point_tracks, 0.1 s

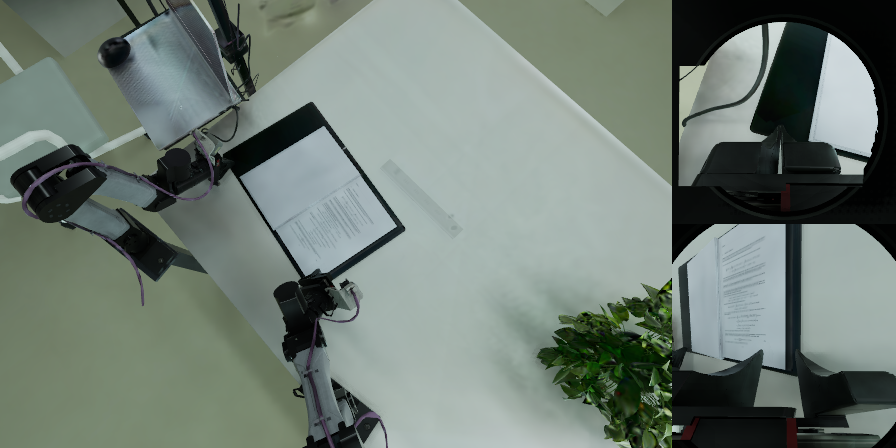R -34 145 951, 41 -51 76, 49 82 29, 48. L -311 -181 1059, 62 -53 57, 74 63 -22, 0. Camera 1015, 0 -22 -98
0: (301.2, 310.1, 0.860)
1: (316.6, 268.7, 0.941)
2: (329.5, 288.7, 0.961)
10: (196.4, 181.5, 0.991)
11: (233.1, 164.6, 1.057)
12: (228.5, 160.6, 1.061)

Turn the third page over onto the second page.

0: (301.0, 309.2, 0.865)
1: (315.9, 268.4, 0.948)
2: (328.9, 288.5, 0.967)
10: (195.9, 183.4, 0.996)
11: (232.3, 167.4, 1.066)
12: (227.8, 163.4, 1.070)
